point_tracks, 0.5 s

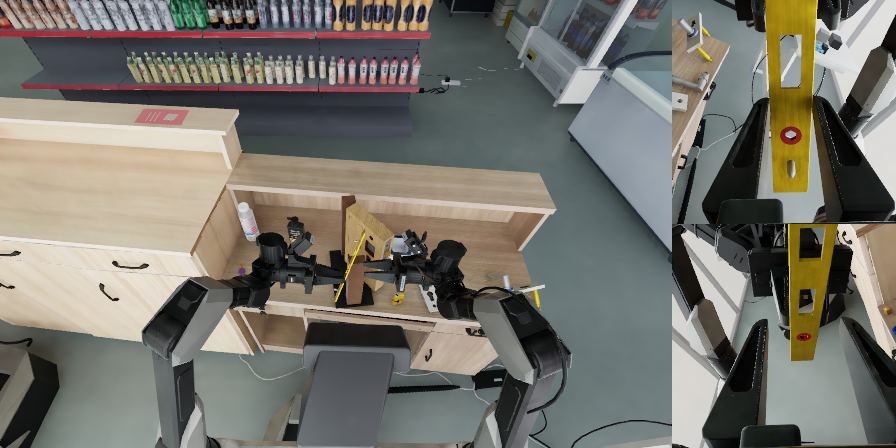R 76 106 715, -100 -7 1, 4 -38 93, 39. L 10 126 732, 100 7 -1, -3 38 -92, 23. Camera 1013, 0 -65 -76
0: (419.8, 273.2, 0.713)
1: (369.3, 276.0, 0.688)
2: (367.8, 263.0, 0.742)
10: (290.2, 272.9, 0.732)
11: (339.9, 281.6, 0.711)
12: (340.2, 271.8, 0.752)

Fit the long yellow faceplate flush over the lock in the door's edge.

0: (411.4, 273.0, 0.716)
1: (360.7, 275.6, 0.691)
2: (360.1, 262.4, 0.746)
10: (290.2, 272.8, 0.732)
11: (340.0, 278.7, 0.722)
12: (340.2, 274.2, 0.741)
